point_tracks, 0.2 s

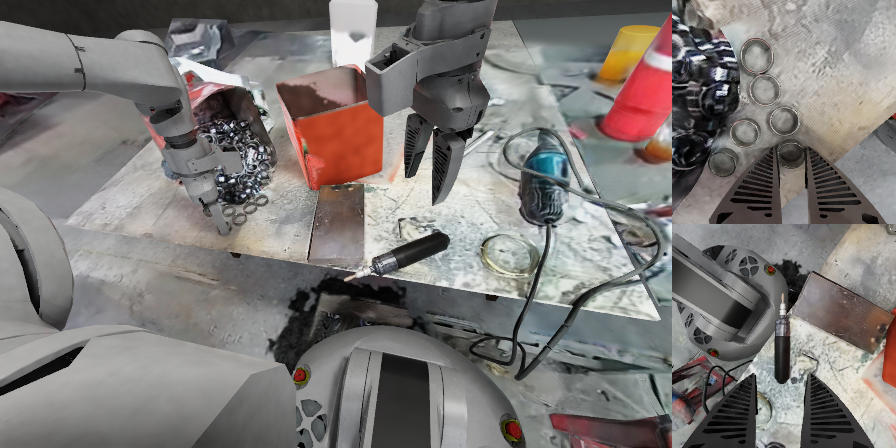R 144 -67 440, 11 65 75, -38 -67 63, 65. L -295 4 704, 2 70 72, 52 61 -60, 36. Base. Head 15 50. Camera 519, -10 -65 -75
0: (437.4, 111.8, 0.349)
1: (440.9, 198.9, 0.413)
2: (409.9, 168.6, 0.467)
10: (205.8, 189.1, 0.618)
11: (225.3, 232.4, 0.687)
12: (219.6, 219.2, 0.721)
base: (0.000, 0.000, 0.000)
head: (0.264, 0.869)

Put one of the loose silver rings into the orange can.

0: (437.4, 111.6, 0.349)
1: (441.4, 199.2, 0.412)
2: (409.6, 168.2, 0.467)
10: (203.7, 186.5, 0.607)
11: (223.4, 229.3, 0.680)
12: (218.9, 218.3, 0.708)
base: (0.000, 0.000, -0.001)
